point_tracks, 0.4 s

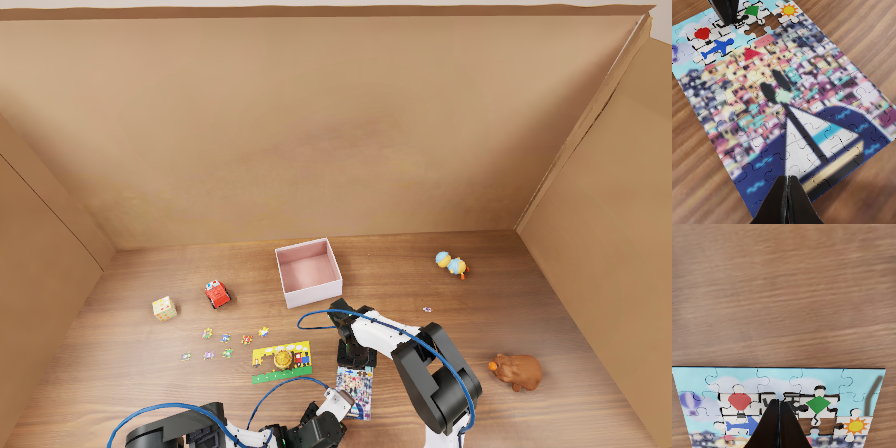R 56 396 855, 2 71 70, 99 6 -10, 2. L 7 482 777, 49 9 87, 74 48 -47, 2. Camera 909, -1 -70 -72
0: (357.0, 346.6, 0.770)
1: (352.1, 364.2, 0.856)
2: (359.7, 365.1, 0.854)
10: (312.9, 436.5, 0.673)
11: (342.1, 415.6, 0.772)
12: (335.7, 409.0, 0.782)

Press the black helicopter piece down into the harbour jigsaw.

0: (357.3, 346.2, 0.765)
1: (351.7, 363.0, 0.853)
2: (359.2, 363.9, 0.851)
10: (313.4, 436.6, 0.673)
11: (341.9, 416.4, 0.772)
12: (335.4, 409.6, 0.783)
